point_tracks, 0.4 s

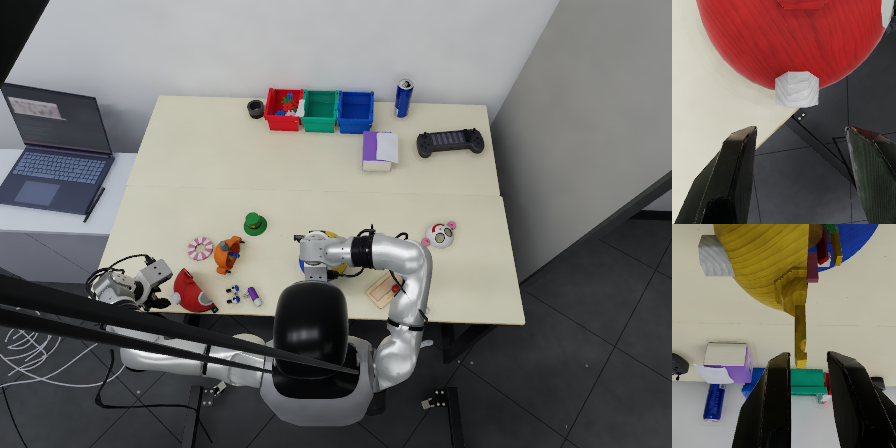R -38 42 952, 5 -5 100, -100 -1 4, 19. L -438 184 994, 22 30 93, 68 64 -36, 45. Camera 1058, -2 -47 -88
0: (315.5, 246.8, 0.832)
1: (328.3, 241.5, 0.951)
2: (312.4, 241.2, 0.953)
10: (128.9, 290.4, 0.882)
11: (169.3, 306.2, 0.982)
12: (156.0, 288.0, 1.005)

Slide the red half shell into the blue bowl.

0: (315.5, 247.0, 0.833)
1: (328.1, 241.6, 0.951)
2: (312.4, 241.4, 0.953)
10: (136.8, 293.2, 0.907)
11: (175.6, 307.7, 1.008)
12: (162.5, 290.3, 1.030)
